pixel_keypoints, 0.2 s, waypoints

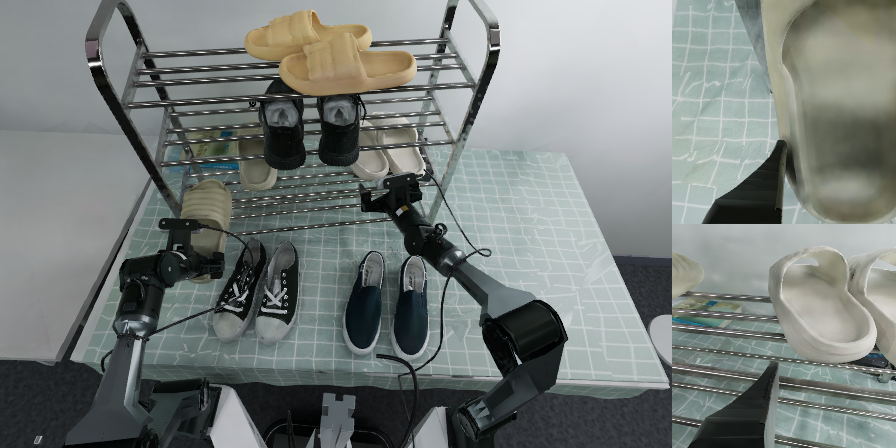R 110 -98 885, -29 -59 76, 96 -22 19, 94. L -299 83 794, -1 4 100, 100 5 1, 86. Camera 907, 3 -57 -82

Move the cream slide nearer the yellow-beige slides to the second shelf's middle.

R560473511518440509564425509 L342564503387559503342558502
